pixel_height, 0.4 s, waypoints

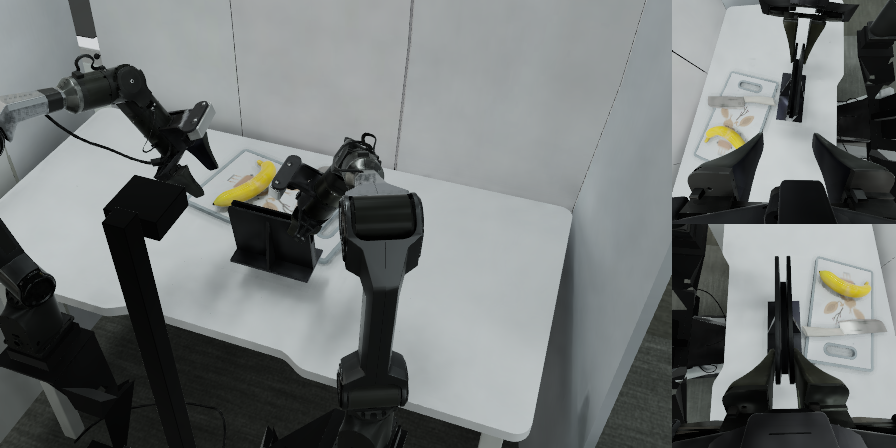R -70 864 946, -45 85 28, 36 -11 93, 20. L -237 802 1007, 51 86 -3, -24 11 -96, 64. Camera 1029, 0 67 74, 100 0 0

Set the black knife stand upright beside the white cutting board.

R297223172502499500480 L210180232501512498501
